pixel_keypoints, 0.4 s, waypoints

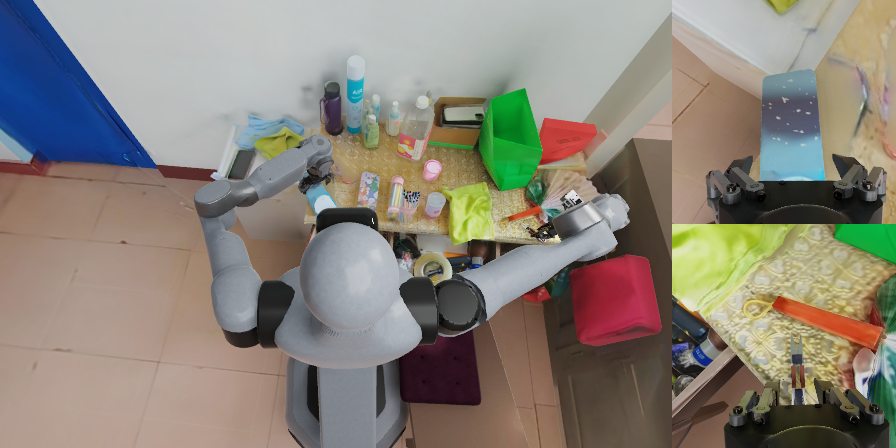R 726 31 1357, -18 23 96, 76 -59 28, 39. L -77 -134 1430, -6 30 95, 88 -43 19, 89. Camera 1254, -2 -46 -89

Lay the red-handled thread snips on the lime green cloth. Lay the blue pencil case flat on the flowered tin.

R722502506696516509699510501 L480434519494443518466463517
